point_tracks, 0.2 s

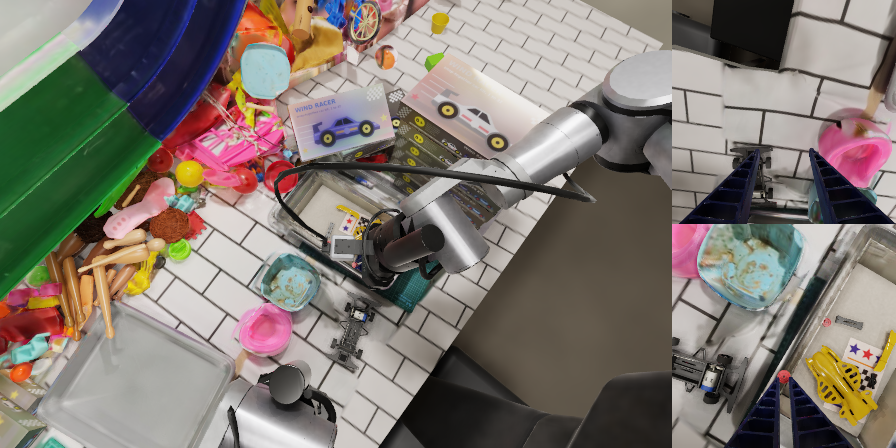R 47 85 705, -41 30 86, 2 -94 34, 11. L -67 299 597, -2 36 93, -93 -35 11, 51. Camera 771, 1 -34 -94
0: (388.8, 250.9, 0.602)
1: (357.9, 271.3, 0.700)
2: (357.9, 256.8, 0.711)
10: (291.7, 399.2, 0.485)
11: (280.6, 382.5, 0.601)
12: (316.8, 398.6, 0.592)

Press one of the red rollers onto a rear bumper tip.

0: (397.4, 260.3, 0.595)
1: (364.9, 277.3, 0.694)
2: (364.8, 267.9, 0.701)
10: (279.8, 411.8, 0.475)
11: (270.7, 392.2, 0.591)
12: (307.7, 408.8, 0.583)
